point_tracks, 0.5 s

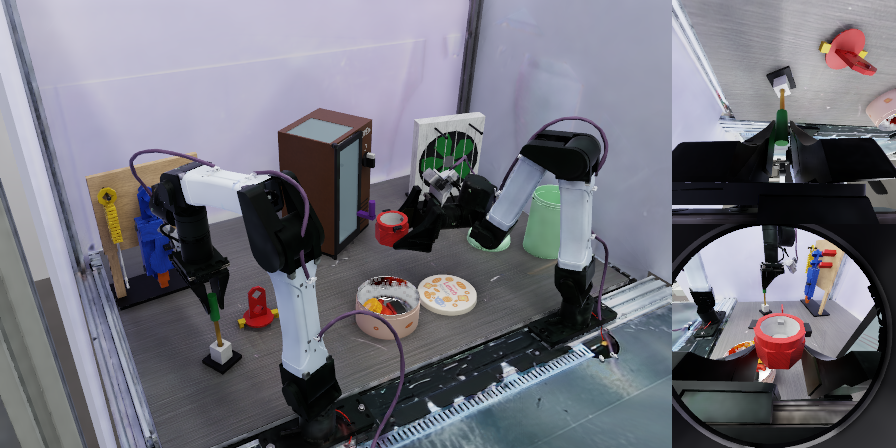R 124 23 1285, -94 7 -34, -33 -53 78, 66. L -235 151 1119, 1 84 54, 83 -31 47, 19. Camera 853, 0 -85 -52
0: (441.7, 230.4, 1.326)
1: (401.5, 245.7, 1.251)
2: (385.5, 224.0, 1.319)
10: (203.3, 252.0, 1.054)
11: (221.1, 299.7, 1.128)
12: (201.9, 307.5, 1.110)

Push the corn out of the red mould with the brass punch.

0: (441.6, 230.4, 1.326)
1: (397.5, 240.3, 1.267)
2: (389.1, 228.8, 1.303)
10: (206.6, 267.9, 1.069)
11: (219.9, 316.4, 1.137)
12: (210.3, 320.4, 1.128)
